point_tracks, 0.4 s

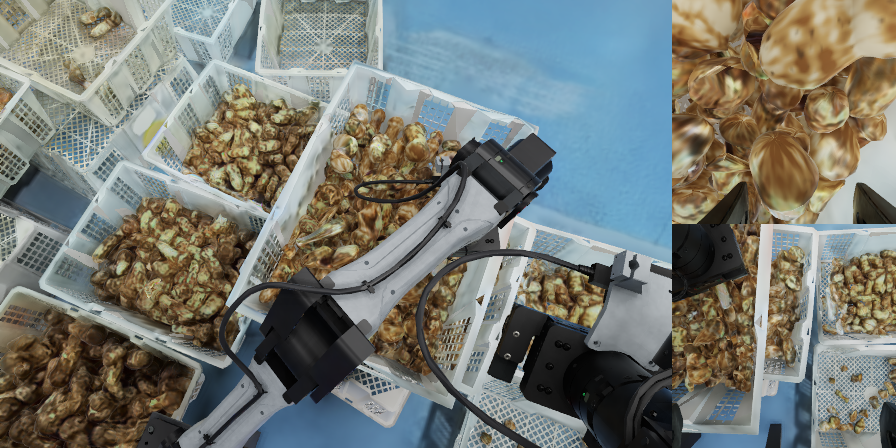R 217 115 420, 15 -9 98, 94 32 -11, 98. L 173 34 677, 3 33 94, 100 -1 -3, 51. Camera 1119, 1 -36 -93
0: (623.2, 406.3, 0.302)
1: (500.9, 322.3, 0.427)
2: (623.4, 365.1, 0.413)
10: (466.3, 220.2, 0.564)
11: (470.0, 245.8, 0.676)
12: (424.2, 246.2, 0.678)

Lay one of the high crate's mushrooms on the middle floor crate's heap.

10: (461.9, 225.9, 0.581)
11: (464.1, 251.4, 0.693)
12: (420.1, 251.5, 0.694)
